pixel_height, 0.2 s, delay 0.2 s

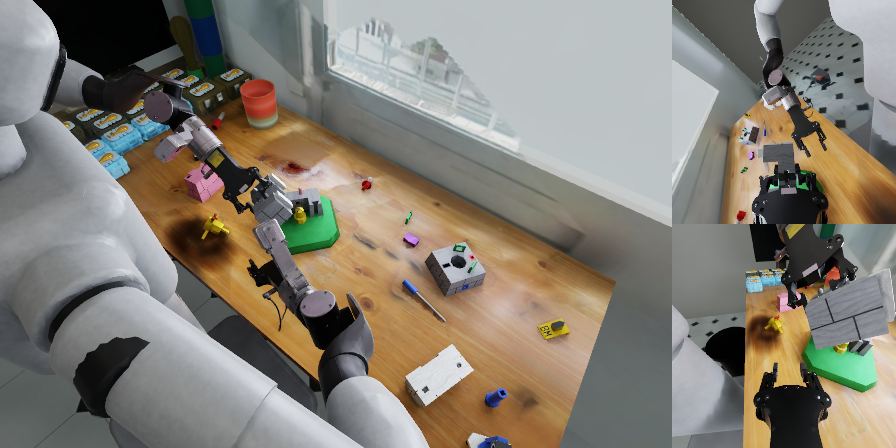R -156 652 421, -54 41 73, 81 0 59, 42. L -159 551 495, 67 53 -51, -74 56 -39, 32. Camera 735, 0 78 62, 100 0 0

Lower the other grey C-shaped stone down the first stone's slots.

R264260082500500500501 L267200184490470514468
